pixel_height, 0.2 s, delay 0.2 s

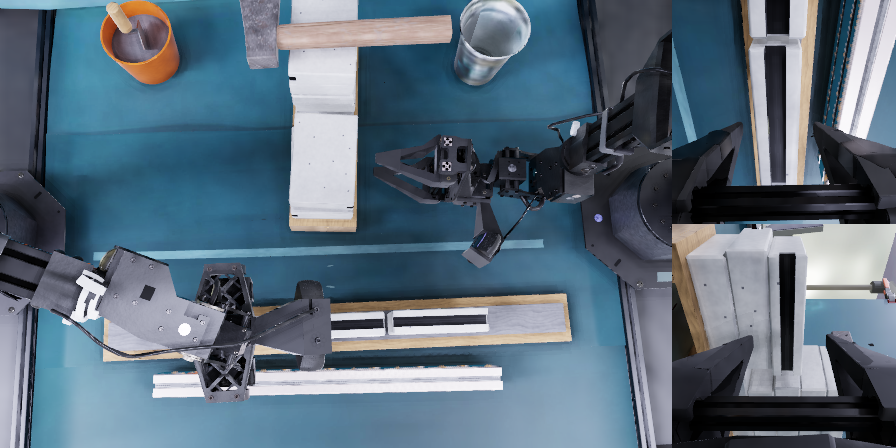R 61 731 220, -100 0 6, 0 -100 0, 54. L -127 753 15, -1 100 1, 5 1 -100, 53. Camera 847, 0 98 20, 100 0 0

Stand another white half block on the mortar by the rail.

R384167116500500500501 L234330102500500500501
